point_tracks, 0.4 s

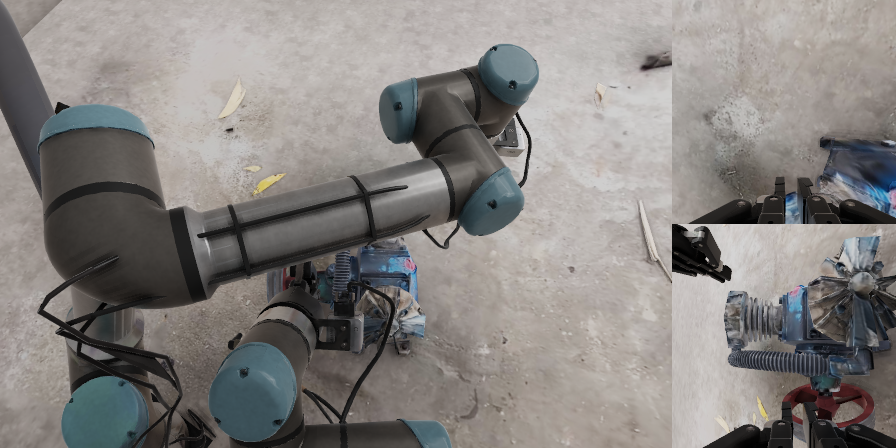R -36 94 766, 13 -20 97, -1 98 20, 13. L 176 -68 924, -13 39 91, -1 92 -40, 13. Camera 1011, 0 -55 -83
0: (294.6, 318.5, 0.649)
1: (311.6, 277.3, 0.763)
2: (311.6, 298.7, 0.769)
10: (458.3, 150.3, 0.815)
11: (435.9, 194.0, 0.918)
12: (434.7, 177.3, 0.931)

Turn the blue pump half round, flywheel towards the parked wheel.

0: (296.5, 329.3, 0.671)
1: (313.8, 287.7, 0.784)
2: (313.6, 308.8, 0.790)
10: (455.7, 159.1, 0.822)
11: (433.9, 201.3, 0.925)
12: (433.0, 184.9, 0.938)
